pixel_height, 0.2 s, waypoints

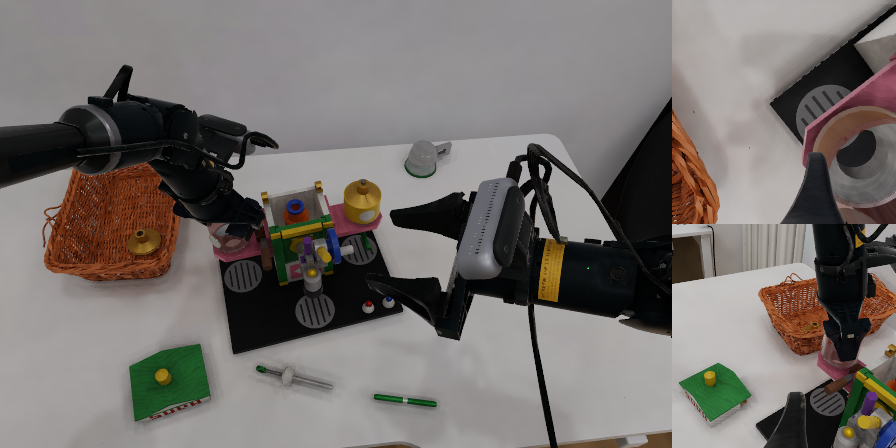R 56 388 262, -88 30 36, 34 -12 93, 67. L -154 542 411, 8 97 23, 92 2 -40, 56. Camera 695, 0 80 60, 100 0 0

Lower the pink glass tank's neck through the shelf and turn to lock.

R393250306499501499499 L229223153501492500460
